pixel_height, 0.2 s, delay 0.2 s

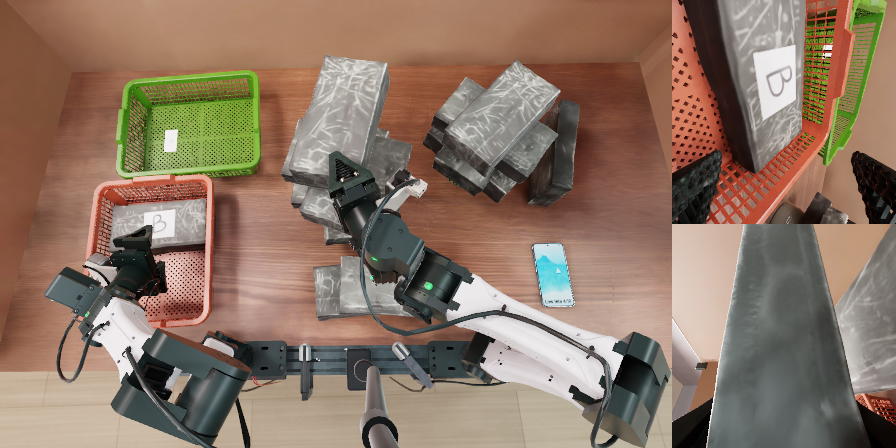R -9 565 276, -41 10 91, 10 99 -7, 49. L -397 790 204, 1 62 79, -1 -79 62, 88. Camera 913, -2 95 31, 100 2 0

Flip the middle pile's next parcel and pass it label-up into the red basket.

R333147371512491483457 L154235191509520524500
